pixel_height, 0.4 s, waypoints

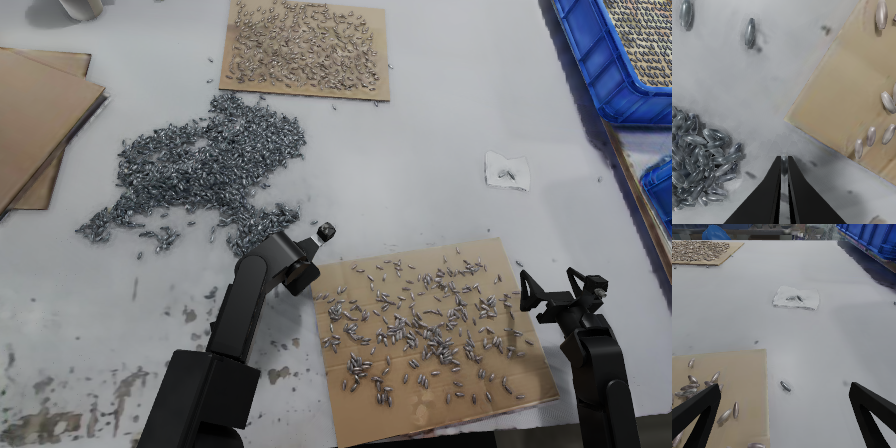R 502 727 226, -7 35 93, 100 -1 8, 99. L -4 786 233, 14 98 13, 68 0 -74, 5. Camera 820, 9 91 40, 100 -10 0

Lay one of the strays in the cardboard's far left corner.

R548276090500500500499 L305269045501467498495
